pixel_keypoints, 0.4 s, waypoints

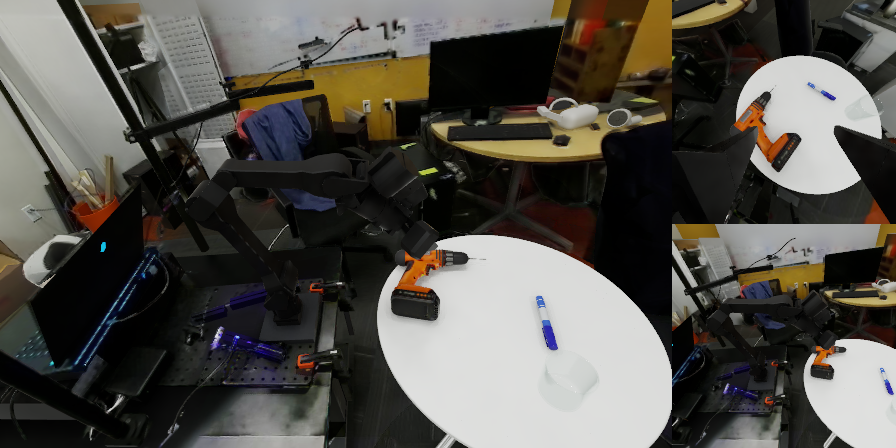R 177 22 647, 74 38 55, 35 48 -81, 86. Camera 706, -16 -77 -62

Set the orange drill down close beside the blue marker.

R557515603557536605593557651
